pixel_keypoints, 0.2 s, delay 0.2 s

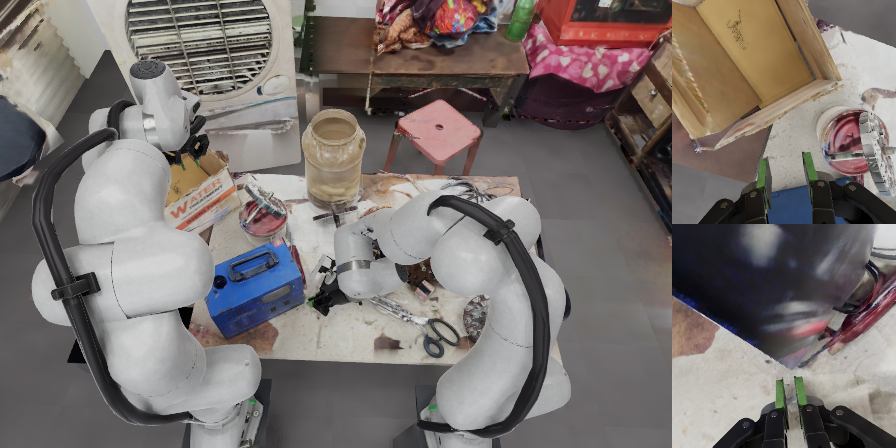R -71 236 1215, -69 36 63, 28 -66 69, 12. L -401 -166 1102, -9 41 91, 92 -32 23, 34. Camera 1170, 2 -55 -83

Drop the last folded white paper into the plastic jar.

R520571453490591462492583456 L343370500366405501343415499
